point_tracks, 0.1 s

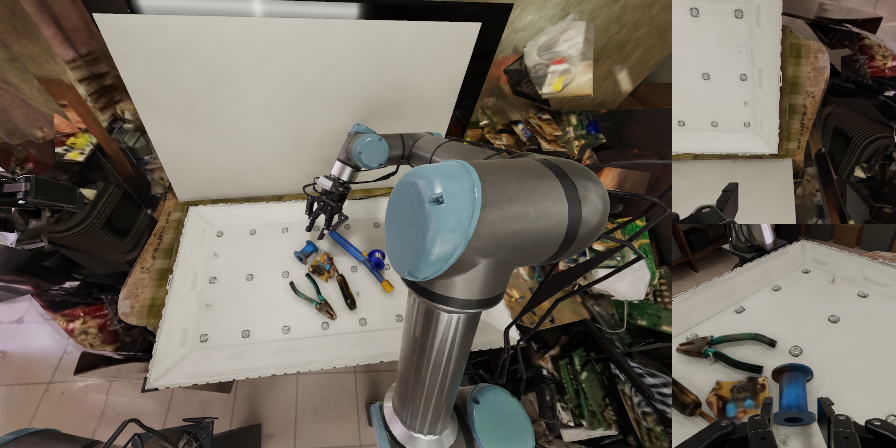R -61 25 788, -44 86 24, -79 -50 35, 40. L -430 -27 397, -14 11 98, -99 6 -15, 88. Camera 751, 7 -57 -82
0: (333.3, 196.2, 0.759)
1: (323.2, 237.7, 0.777)
2: (307.7, 227.2, 0.798)
10: (-59.2, 185.3, 0.279)
11: (4.3, 207.8, 0.389)
12: (87.6, 204.0, 0.405)

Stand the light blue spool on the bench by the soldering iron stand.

0: (327.7, 200.8, 0.763)
1: (322.2, 244.6, 0.773)
2: (300.7, 230.6, 0.807)
